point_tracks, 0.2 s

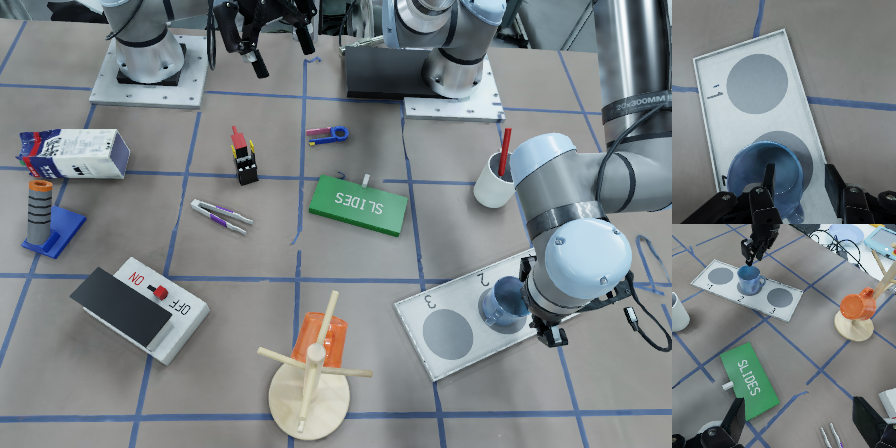R -70 -230 636, 34 82 47, -68 56 -49, 88. L 328 143 729, 21 36 91, 13 91 -39, 44. Camera 772, 8 -51 -86
0: (253.0, -22.8, 0.580)
1: (314.0, 52.7, 0.662)
2: (259.9, 80.9, 0.610)
10: (548.7, 294.2, 0.620)
11: (538.1, 329.0, 0.716)
12: (526.2, 291.2, 0.742)

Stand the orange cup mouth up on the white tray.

0: (252.9, -22.8, 0.580)
1: (314.0, 52.7, 0.662)
2: (259.9, 80.9, 0.610)
10: (549.7, 293.4, 0.618)
11: (539.0, 328.7, 0.714)
12: (526.9, 290.6, 0.739)
